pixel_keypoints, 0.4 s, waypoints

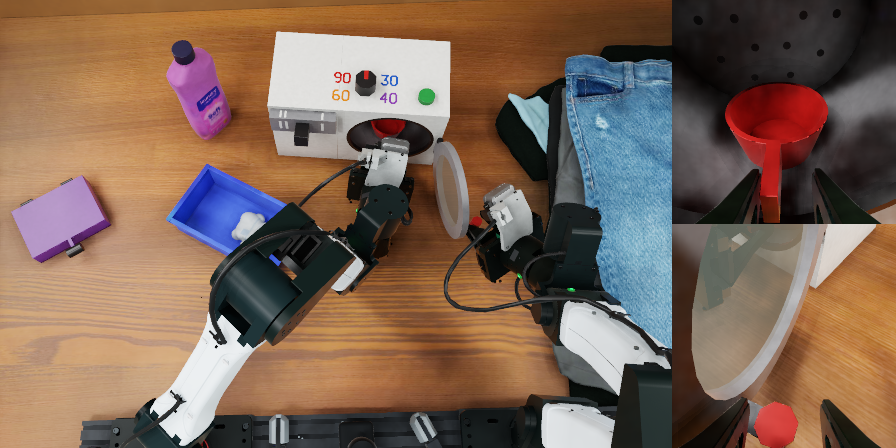R 217 -3 876, -45 -44 78, 83 -52 18, 34. L 84 -123 948, 18 -83 52, 98 18 -5, 25. Camera 894, 0 -33 -95

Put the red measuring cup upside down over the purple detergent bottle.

R695555500625512500654483501 L538474501563391501534383502
